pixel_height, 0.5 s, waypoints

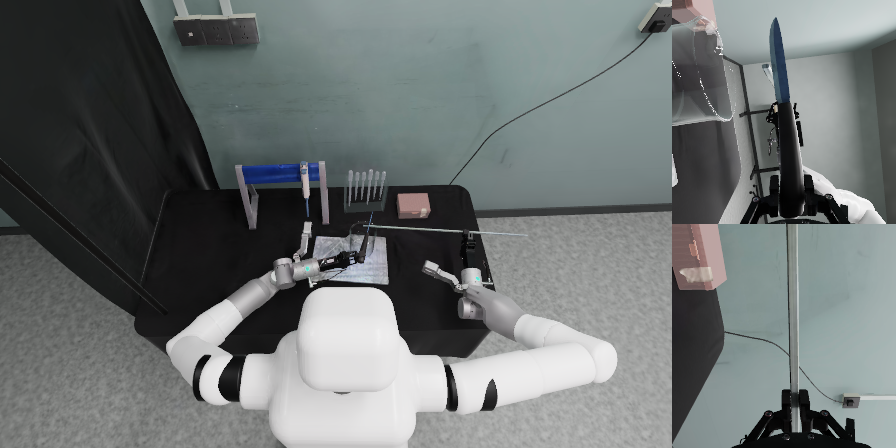R 415 1050 633, 7 0 100, 1 -100 0, 8. L 71 1043 550, 97 -2 24, 1 -99 -11, 23. Camera 1222, 0 84 54, 100 0 0

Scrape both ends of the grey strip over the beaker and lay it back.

R466234173500500500492 L350252202500499501489
